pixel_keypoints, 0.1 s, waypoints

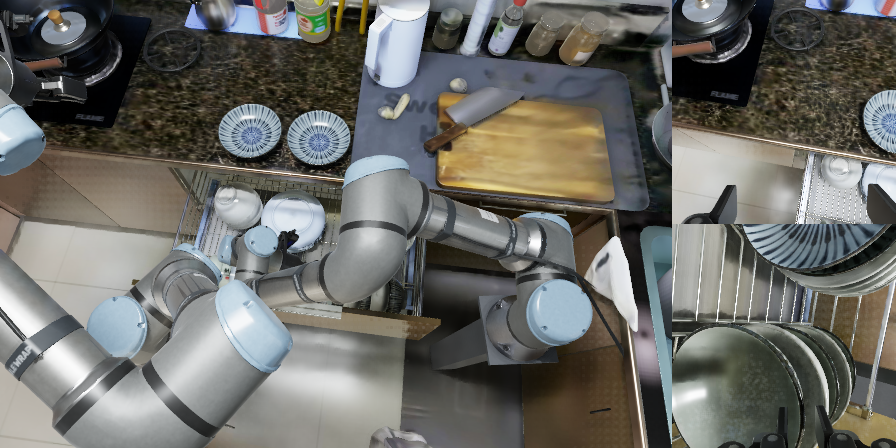R -17 158 1246, 85 30 44, 53 -40 -75, 22. L -493 -222 771, -4 -11 99, 100 -5 4, 88. Camera 1050, 1 -37 -93

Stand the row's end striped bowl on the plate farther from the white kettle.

R465569509496590510506582505
